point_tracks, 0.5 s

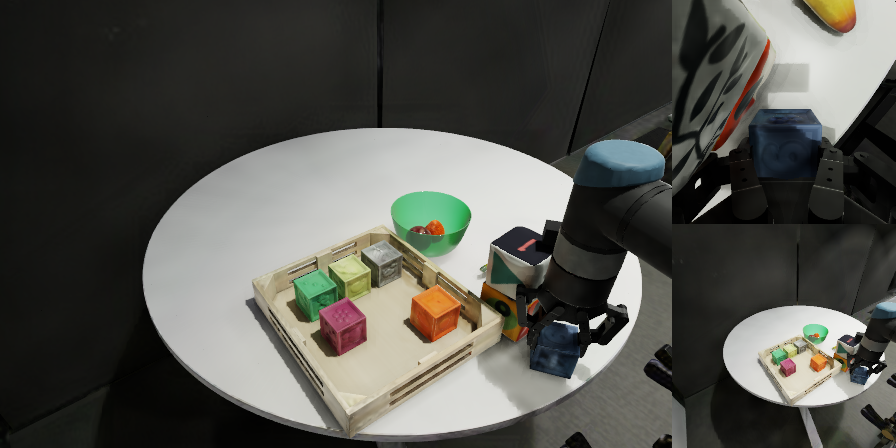R 315 171 633, 5 82 57, 93 17 -32, 45. Camera 555, -5 -82 -57
0: (577.9, 280.9, 0.564)
1: (531.0, 337.3, 0.644)
2: (580.8, 349.1, 0.623)

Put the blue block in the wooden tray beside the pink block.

0: (573.1, 253.5, 0.517)
1: (539.0, 321.5, 0.590)
2: (560.0, 326.3, 0.582)
